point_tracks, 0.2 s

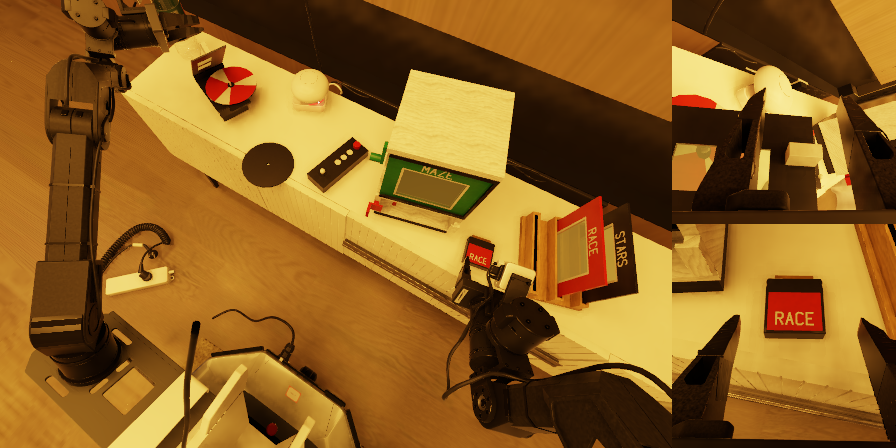R 283 91 584, 33 -58 74, 93 34 -15, 70. L -297 -418 661, 91 -28 29, 34 13 -93, 41. Camera 919, 0 -38 -92
0: (489.1, 325.0, 0.495)
1: (463.3, 263.7, 0.590)
2: (511.3, 281.3, 0.577)
10: (133.2, 32.3, 0.625)
11: (194.6, 19.8, 0.632)
12: (196.9, 33.2, 0.689)

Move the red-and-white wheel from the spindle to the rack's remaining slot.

0: (489.1, 325.1, 0.495)
1: (463.3, 263.6, 0.590)
2: (511.4, 281.3, 0.577)
10: (131.1, 30.9, 0.625)
11: (192.3, 17.5, 0.631)
12: (195.0, 31.4, 0.688)
